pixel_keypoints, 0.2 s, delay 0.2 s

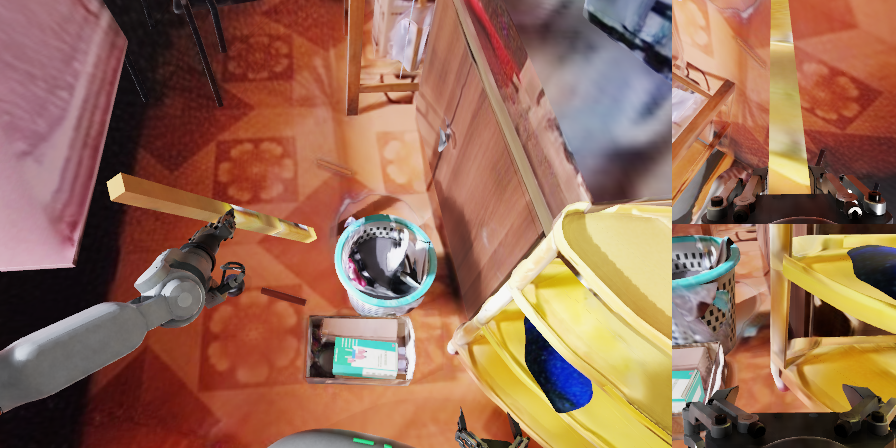R 315 398 931, 7 -43 90, 100 9 -4, 97. L -243 -21 965, 7 -48 87, -84 44 31, 33. Camera 1246, 0 -50 -86

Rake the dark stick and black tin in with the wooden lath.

L373505535385474528391465538
